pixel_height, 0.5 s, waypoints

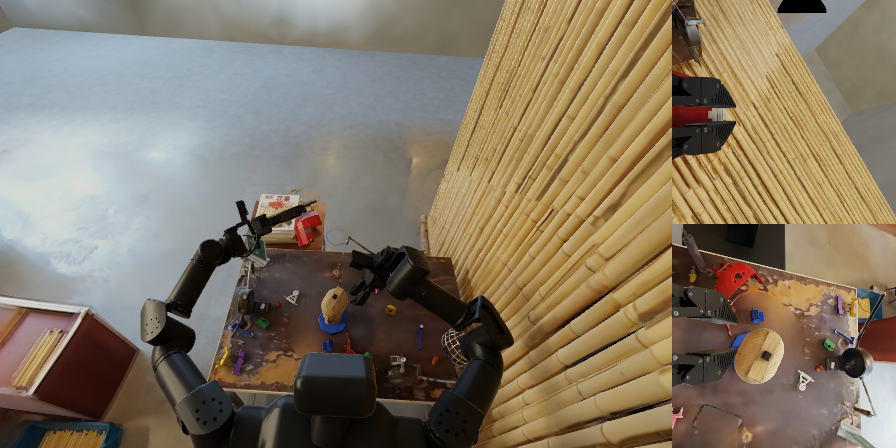R 87 1019 547, -43 90 -8, 3 10 99, 33. L -102 808 768, 88 -7 46, 18 -86 -48, 17. Camera 1261, 2 75 66, 100 -2 0

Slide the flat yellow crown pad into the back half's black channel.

R392299128501530452499 L302210453500500500483
